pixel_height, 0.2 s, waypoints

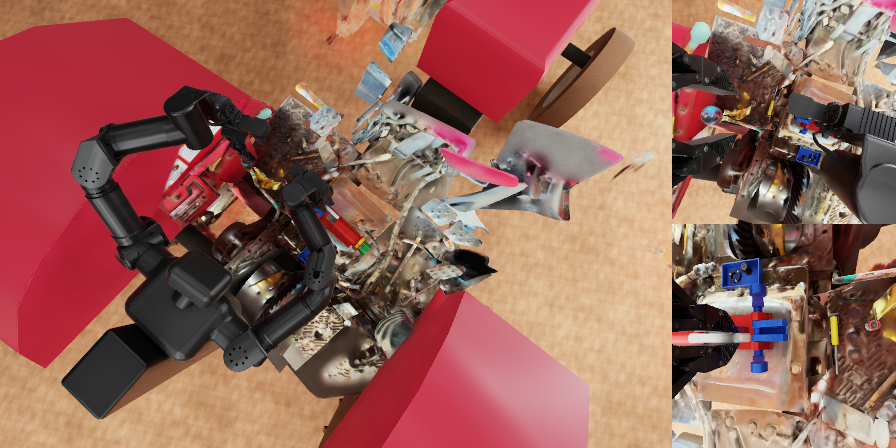R -40 1357 281, 12 99 -11, 70 -1 72, 12. L -256 1097 411, 21 97 -13, -42 -3 -91, 52. Camera 1586, 0 99 15, 100 0 0

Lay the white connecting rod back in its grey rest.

R324206228500500500488 L257150488500500500501
